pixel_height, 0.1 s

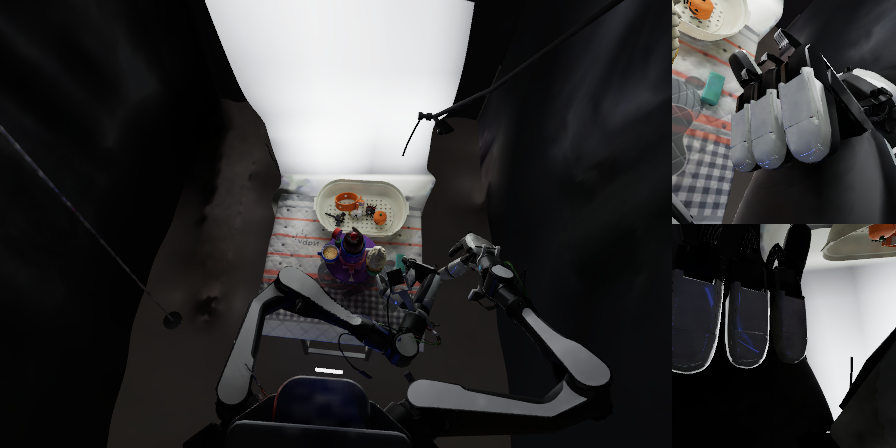R 334 1036 492, -75 61 27, -50 -25 -83, 70, tips 33 120 73, 35 24 80, 22 74 7, 37 72 -7, 50 71 -23. L 163 957 440, -52 48 70, 80 0 59, 67, tips 21 -118 81, 21 -25 83, 19 -76 9, 34 -74 0, 49 -77 -18. Camera 1162, 1 86 52, 100 -1 0

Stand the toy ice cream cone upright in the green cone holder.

done
